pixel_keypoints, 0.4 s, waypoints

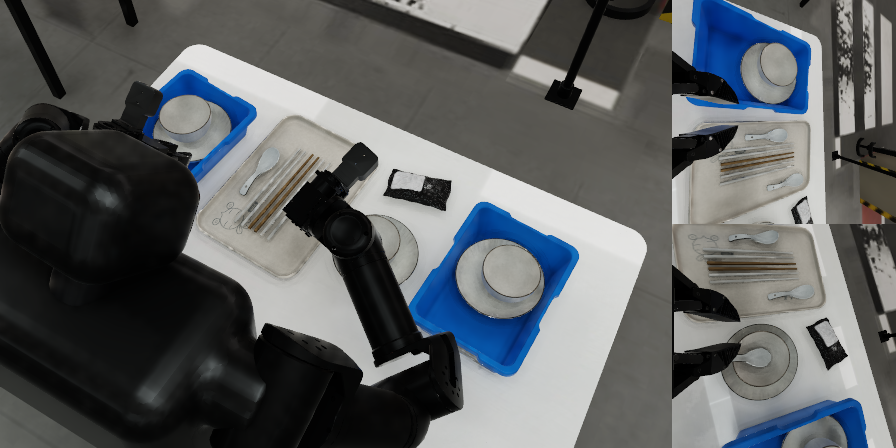R 6 -1 1313, 17 16 97, 73 64 -23, 29. L -310 -136 1356, 35 -6 94, 84 47 -28, 29. Camera 1285, 0 -52 -86

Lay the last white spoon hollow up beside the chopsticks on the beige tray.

R501506487498514488518544486 L307394500354406499333388501
